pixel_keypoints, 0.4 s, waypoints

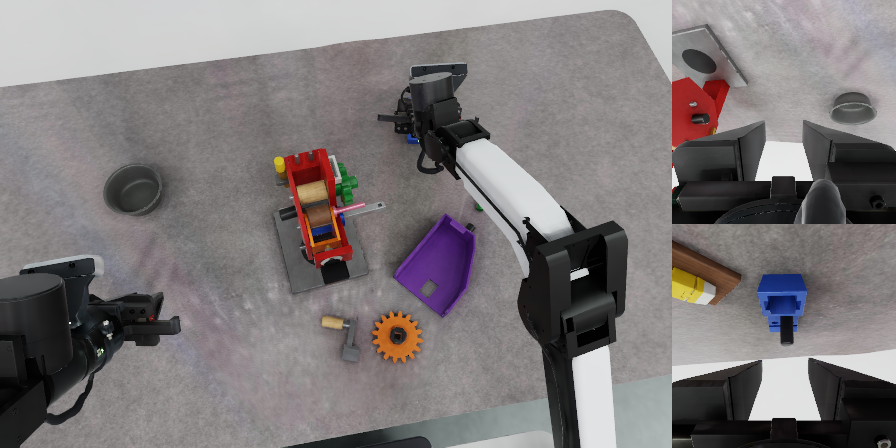R 160 -211 818, 4 -45 89, -100 -7 1, 38. L -238 94 546, 13 -23 96, -99 3 14, 30. Camera 748, 0 -39 -92

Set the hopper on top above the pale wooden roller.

R586353566592331557566329558 L243684500290612501331612500
